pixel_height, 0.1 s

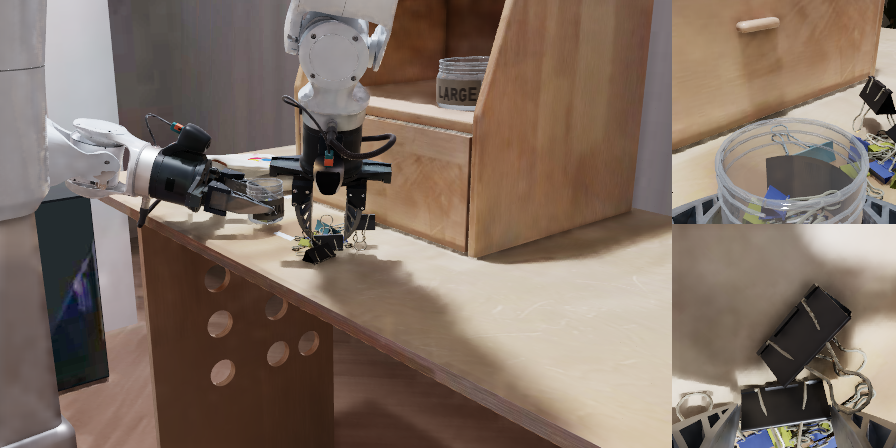R -14 301 933, -2 96 28, -100 -3 4, 40. L -103 288 1035, 96 26 -9, -9 0 -100, 50. Camera 323, 0 29 96, 100 1 0

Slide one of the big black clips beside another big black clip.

R331234026500500500494 L265205035500500500459
